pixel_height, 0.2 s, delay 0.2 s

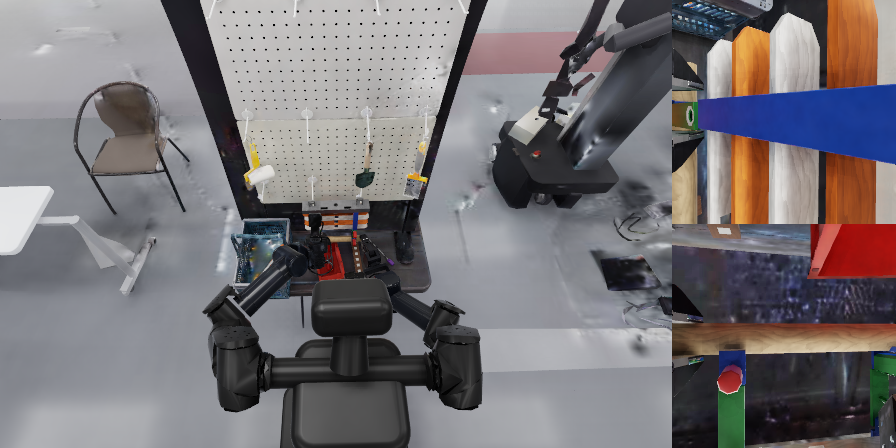R 101 1215 758, -31 1 95, 0 -100 1, 24. L -84 1152 735, -3 64 77, 100 0 4, 31. Camera 1342, -1 82 57, 100 1 0

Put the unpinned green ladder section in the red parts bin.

R363240127500500500476 L318236190500500500469
